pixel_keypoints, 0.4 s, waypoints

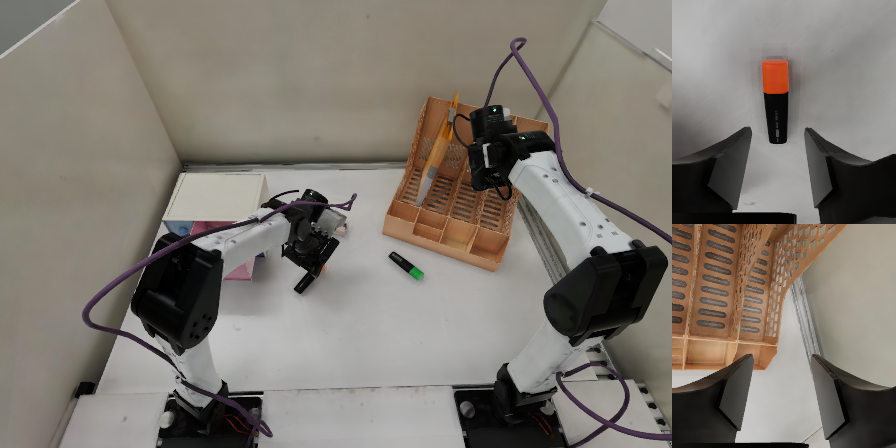R 381 -99 759, 52 -8 85, 84 -11 -52, 54. L -68 108 847, 21 37 91, 80 47 -38, 53. Camera 795, 0 -62 -78

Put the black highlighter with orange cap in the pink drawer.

R660433500646440502686431498 L460557547486588541462564542
